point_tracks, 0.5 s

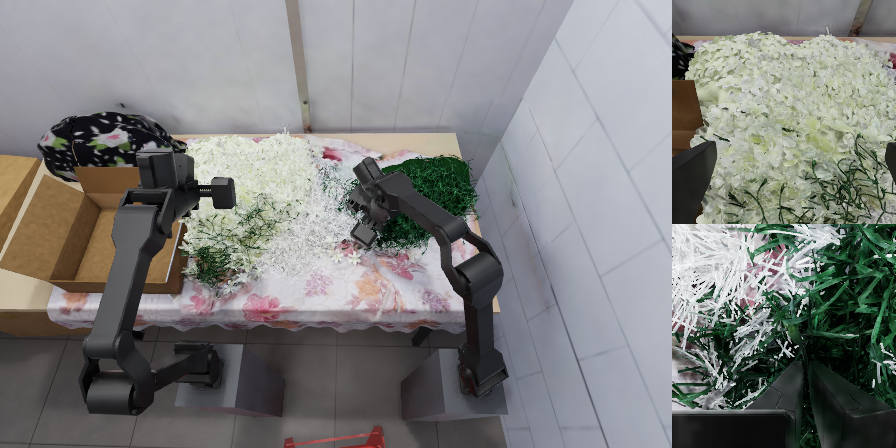R 111 -10 1018, -1 25 97, 58 -79 21, 2. L -294 -86 816, 5 -35 93, 100 1 -5, 86. Camera 955, -2 -49 -87
0: (382.4, 207.5, 0.902)
1: (374.4, 223.4, 1.016)
2: (379.0, 217.1, 1.021)
10: (177.6, 200.9, 0.704)
11: (225.7, 184.9, 0.813)
12: (178.3, 184.7, 0.818)

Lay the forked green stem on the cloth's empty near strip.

0: (383.9, 202.3, 0.876)
1: (375.7, 219.0, 0.990)
2: (379.9, 213.1, 0.994)
10: (177.6, 201.0, 0.704)
11: (225.7, 184.9, 0.813)
12: (178.3, 184.7, 0.819)
